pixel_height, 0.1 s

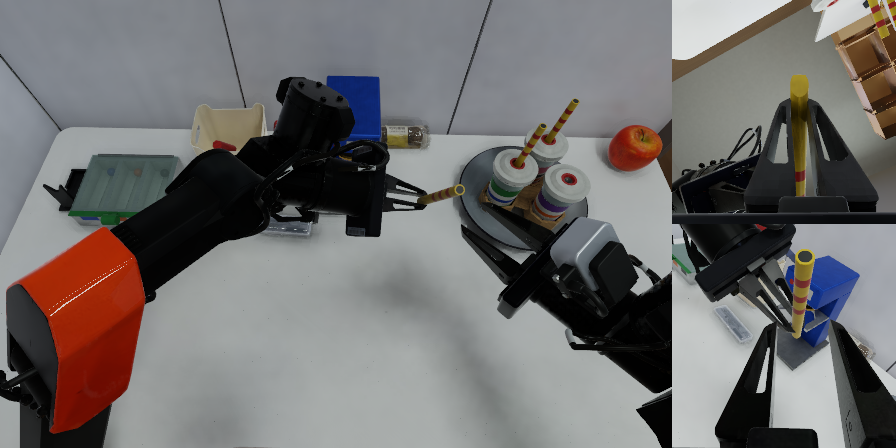R 148 377 222, -67 7 74, 71 -24 66, 31. L 100 434 286, 88 46 15, 9 -45 89, 10. Camera 656, 0 86 50, 100 0 0

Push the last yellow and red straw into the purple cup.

R474216280500500500501 L418200222500500500490
